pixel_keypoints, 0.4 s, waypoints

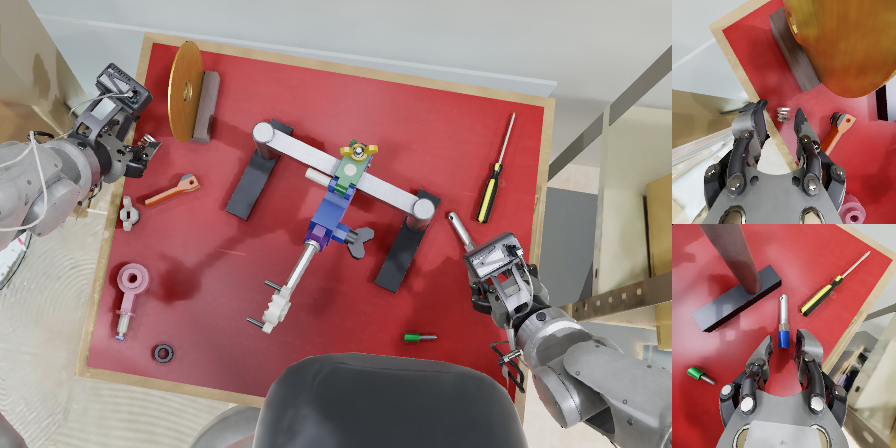R 204 51 1233, -37 -56 74, 87 -48 8, 31. L -277 -121 1261, 35 -33 88, 79 60 -9, 34. Camera 1255, 0 -17 -99

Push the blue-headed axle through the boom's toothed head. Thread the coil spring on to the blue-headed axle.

R689637511628570510661542510 L261410510323391509297361509
